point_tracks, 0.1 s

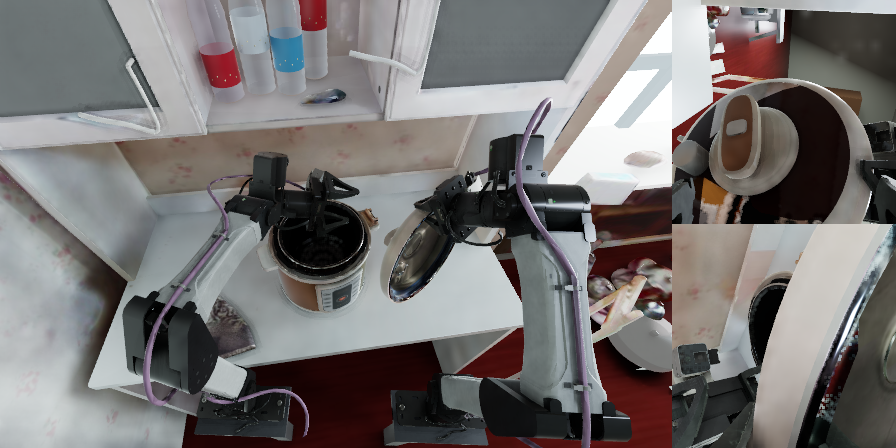R 169 -29 572, -48 -4 87, 45 85 29, 18. L 26 -39 647, 96 3 28, 22 -69 -68, 81. Camera 823, 0 -63 -78
0: (478.1, 209.0, 0.467)
1: (418.8, 200.8, 0.566)
2: (425.9, 217.7, 0.577)
10: (293.6, 203.9, 0.613)
11: (353.8, 188.9, 0.612)
12: (342.3, 222.5, 0.681)

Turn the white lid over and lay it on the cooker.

0: (481.7, 197.9, 0.446)
1: (418.7, 186.2, 0.539)
2: (421.9, 195.1, 0.549)
10: (293.6, 203.9, 0.613)
11: (353.9, 188.8, 0.612)
12: (342.3, 222.7, 0.682)
